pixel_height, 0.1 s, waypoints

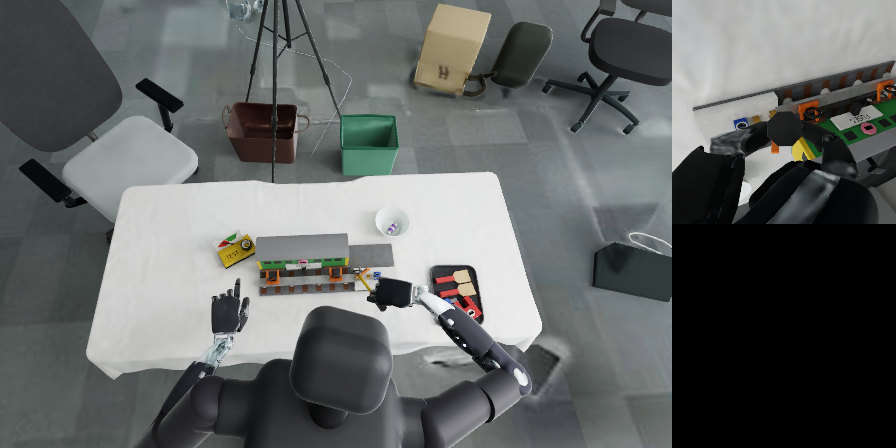R 128 1039 304, -39 86 33, -92 -39 -6, 19, tips 17 20 127, 21 70 146, 6 39 86, -11 34 83, -29 33 81. L -252 1035 325, -7 55 83, -16 -83 53, 56, tips -35 -3 127, -37 80 145, -11 34 85, 6 36 82, 22 39 80. Camera 1197, 1 89 46, 100 -2 0

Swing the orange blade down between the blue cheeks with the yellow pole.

R381299152501500497481t500499500i500500500 L240290161500500500504t500501500i500499500r500500500
